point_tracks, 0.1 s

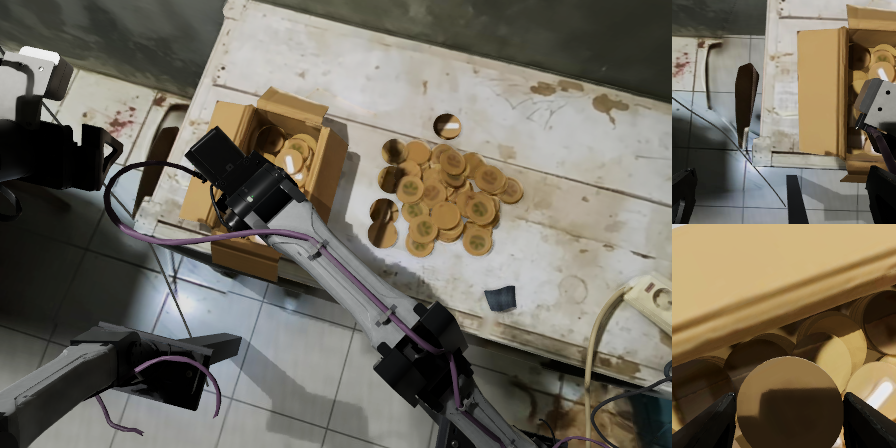R -144 -62 725, -23 -17 96, 58 -81 0, 53. L -308 -99 511, 12 -27 95, 97 23 -6, 90. Camera 787, -1 -21 -98
0: (254.2, 194.3, 0.610)
1: (238.1, 204.8, 0.725)
2: (263.4, 169.3, 0.725)
10: (-14.3, 152.1, 0.397)
11: (120.2, 150.8, 0.508)
12: (34.0, 131.0, 0.515)

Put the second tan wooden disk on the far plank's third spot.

0: (249.6, 189.8, 0.586)
1: (230.7, 196.8, 0.699)
2: (255.6, 162.6, 0.698)
